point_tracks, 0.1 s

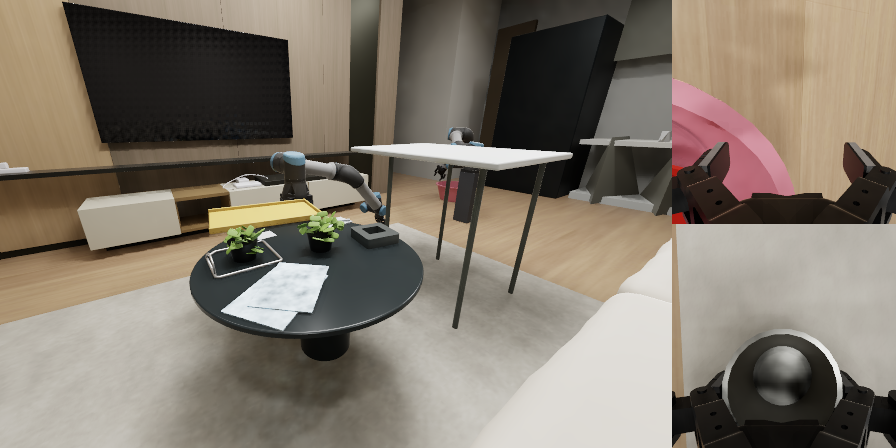R 383 21 2255, 27 84 46, 48 30 -82, 60. L 1205 -551 3259, -29 68 68, -49 -71 50, 85. Camera 838, 0 -94 -34
0: (379.7, 214.0, 2.199)
1: (379.5, 225.0, 2.288)
2: (385.6, 228.1, 2.222)
10: (442.8, 169.5, 3.178)
11: (434.3, 174.9, 3.285)
12: (440.2, 180.5, 3.232)

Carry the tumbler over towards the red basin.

0: (379.7, 214.0, 2.199)
1: (378.6, 224.6, 2.298)
2: (386.5, 228.6, 2.211)
